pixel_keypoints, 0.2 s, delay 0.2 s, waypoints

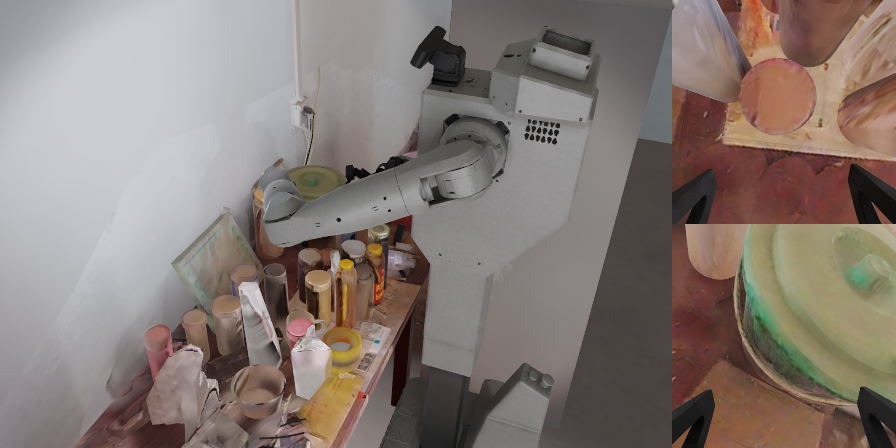R 41 -92 2235, -73 36 58, 3 -83 56, 90. L -82 40 2117, 46 81 36, -31 53 -79, 82. Camera 1373, 0 -83 -56

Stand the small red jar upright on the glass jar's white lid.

R540437500512477501513441499 L452481500469540498478509503
